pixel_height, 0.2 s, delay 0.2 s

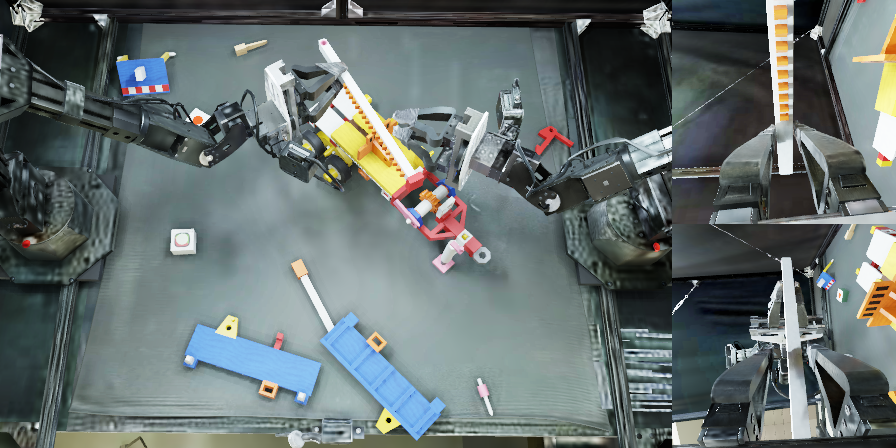R 92 754 431, -85 8 52, 6 100 -6, 31. L 8 768 520, 87 2 49, 2 100 -7, 16. Camera 993, 0 93 35, 100 0 0

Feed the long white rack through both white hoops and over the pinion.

R396126233499502503501 L340074225500500500484
